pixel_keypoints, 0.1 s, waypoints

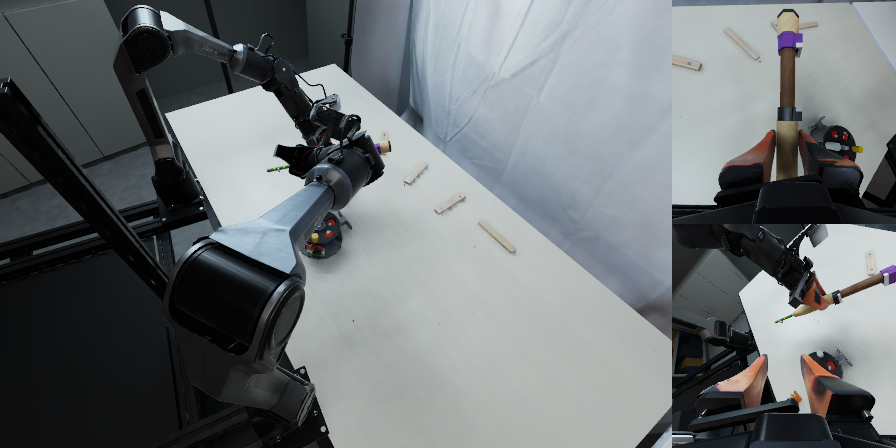R -54 -109 644, -38 -11 92, 88 26 40, 39. L -13 -174 834, 53 72 45, -3 54 -84, 26. Camera 688, 1 -61 -79

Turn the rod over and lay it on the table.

R493420541460437538484439532 L465348546485410572487404543
